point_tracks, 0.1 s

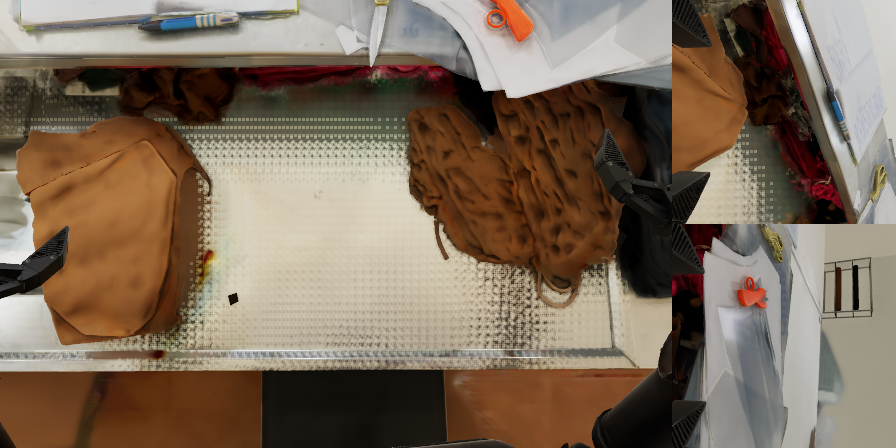R 388 -141 692, -25 -88 41, 97 -25 5, 103. L -377 -22 684, 34 -58 74, 88 48 -3, 102. Camera 962, 0 -18 -98
0: (685.1, 194.1, 0.643)
1: (591.8, 126.3, 0.689)
2: (681.3, 103.4, 0.696)
10: (-42.0, 266.9, 0.594)
11: (80.8, 230.0, 0.682)
12: (-1.8, 184.0, 0.685)

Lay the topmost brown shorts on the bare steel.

10: (-39.8, 269.6, 0.598)
11: (76.8, 243.1, 0.696)
12: (11.2, 193.9, 0.693)
